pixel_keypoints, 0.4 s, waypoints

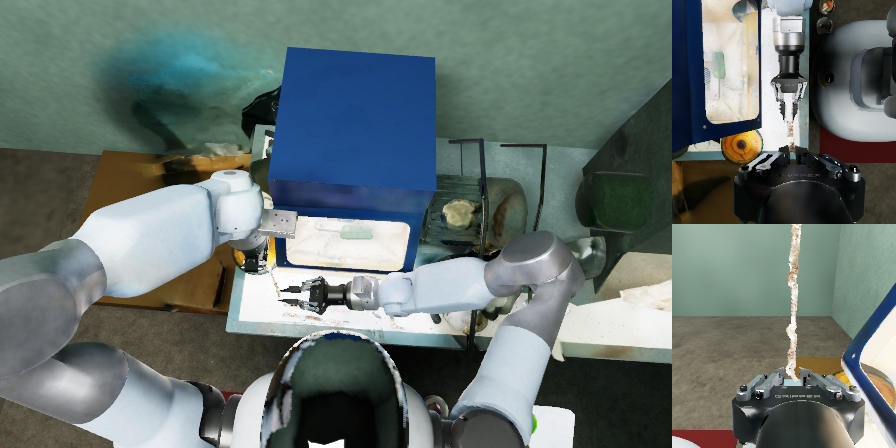R -136 180 1189, -95 5 30, 7 -92 39, 21. L -149 86 981, 2 40 92, -8 92 -39, 10. Camera 1299, 2 -39 -92

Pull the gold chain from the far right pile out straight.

R490606501445613504446601498 L418531500427570501429554499
